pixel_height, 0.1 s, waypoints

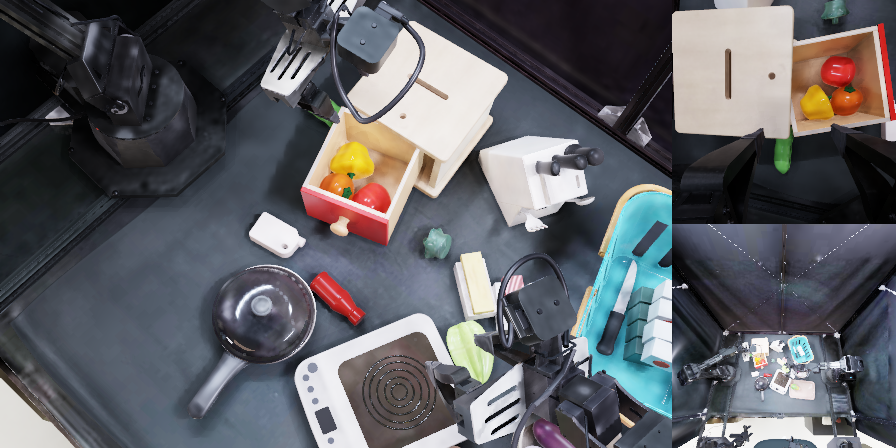R 121 728 155, -53 68 51, -83 -30 -46, 60. L 9 699 455, 43 90 -10, -53 16 -83, 60. Camera 849, -1 92 38, 100 1 0

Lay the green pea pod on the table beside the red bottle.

R477383144499498501500 L323069142497504517500
